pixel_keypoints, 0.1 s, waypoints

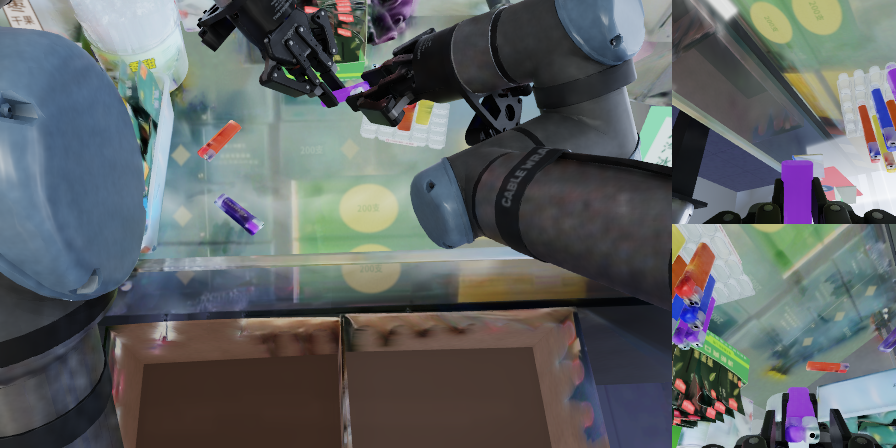R 35 -165 736, -63 3 77, -47 78 -41, 40. L -5 -171 772, 61 63 48, 47 -78 41, 21. Camera 751, 1 -46 -89

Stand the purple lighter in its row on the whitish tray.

R598268504529294493522309515 L436196500500297495493313506
